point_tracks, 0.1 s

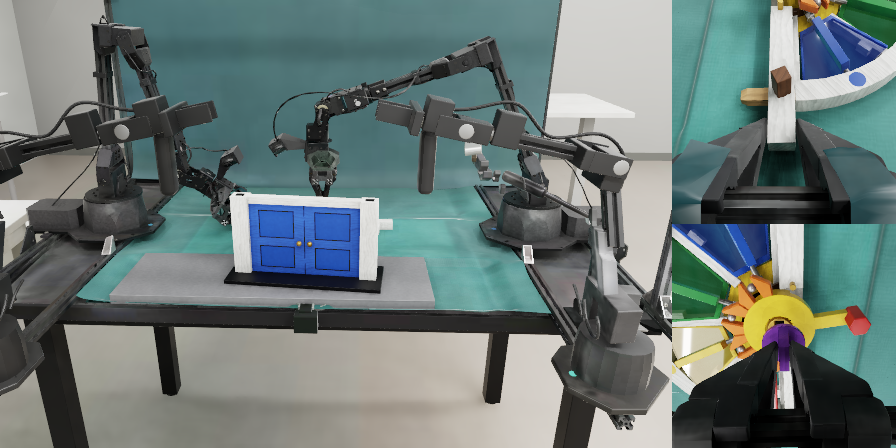R -26 -53 1259, 0 93 37, 2 -37 93, 6. L -178 -5 1288, 83 53 19, -2 37 -93, 19. Camera 477, 0 -93 -36
0: (324.1, 149.0, 1.214)
1: (324.2, 202.7, 1.246)
2: (324.6, 198.9, 1.271)
10: (214.6, 194.2, 1.265)
11: (258.3, 224.9, 1.270)
12: (260.7, 218.9, 1.306)

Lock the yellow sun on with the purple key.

0: (323.3, 153.5, 1.215)
1: (324.5, 206.5, 1.250)
2: (324.8, 203.5, 1.269)
10: (214.7, 194.1, 1.265)
11: (258.6, 224.4, 1.273)
12: (260.6, 219.3, 1.303)
